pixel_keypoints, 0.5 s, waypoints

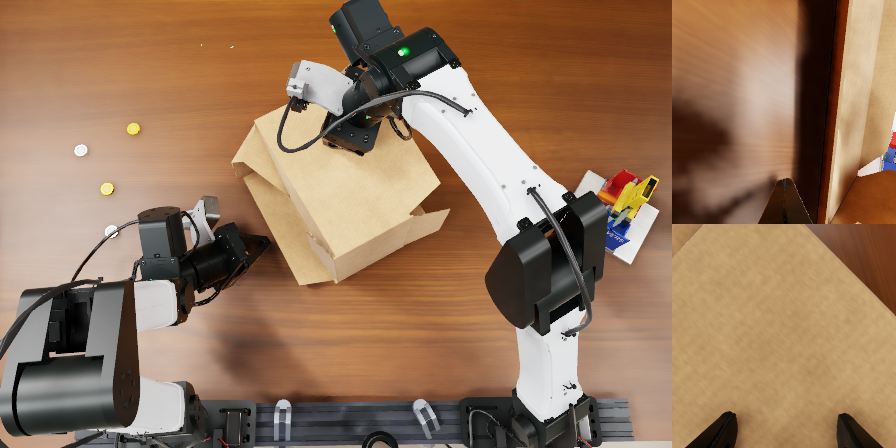R 0 -139 815, -37 14 92, 29 -92 25, 48. L -118 31 911, 67 -28 68, 50 -51 -70, 0. Camera 896, 0 -30 -95

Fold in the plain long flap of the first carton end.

R533324515493401510507337515 L383561485447525488442535488
